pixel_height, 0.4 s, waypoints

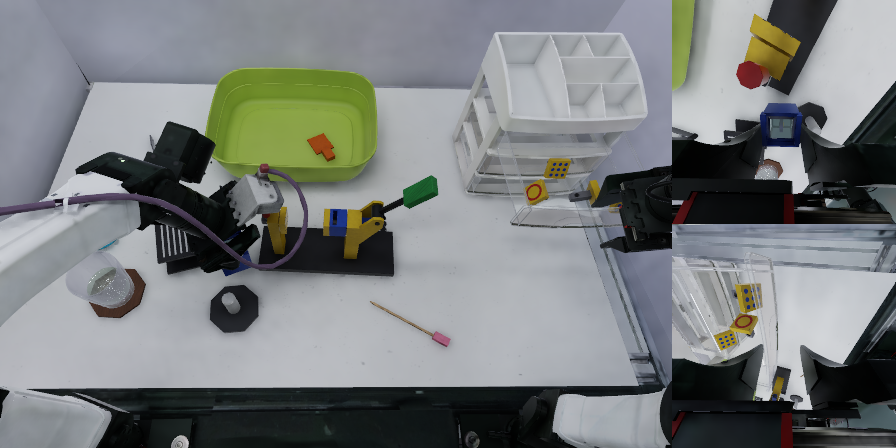R 429 513 294, 25 94 23, 5 22 -97, 60. L -162 605 290, 43 89 17, 41 -2 -91, 54. Camera 704, 2 87 49, 100 -3 0

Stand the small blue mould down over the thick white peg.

R610224191500500500501 L219259140502457501459
